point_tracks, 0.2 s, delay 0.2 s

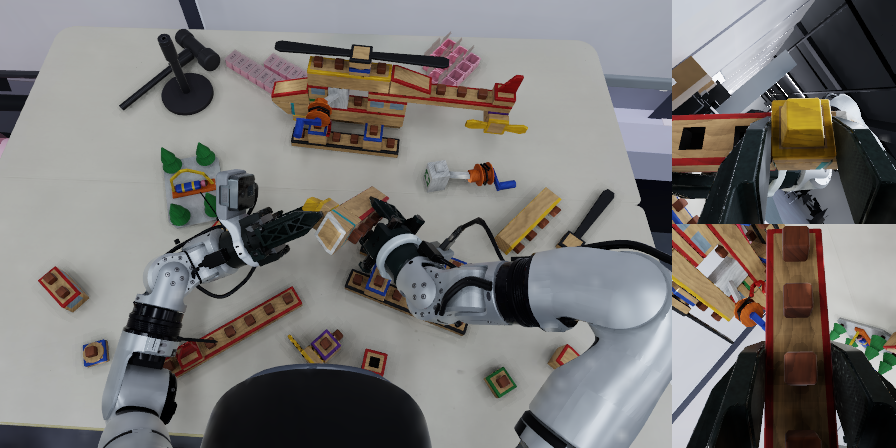R 43 -15 624, -36 -56 75, -50 79 35, 31. L -20 -12 534, 86 -35 -37, -29 25 -92, 32. Camera 700, 0 -42 -91
0: (410.0, 268.6, 0.534)
1: (378.0, 197.2, 0.615)
2: (357.9, 227.5, 0.633)
10: (237.3, 247.6, 0.578)
11: (310.9, 219.1, 0.510)
12: (325.8, 208.9, 0.558)

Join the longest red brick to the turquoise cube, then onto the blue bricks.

0: (410.4, 268.4, 0.535)
1: (372.9, 206.5, 0.621)
2: (365.1, 218.2, 0.628)
10: (237.5, 247.4, 0.577)
11: (309.4, 220.9, 0.501)
12: (328.7, 207.4, 0.566)
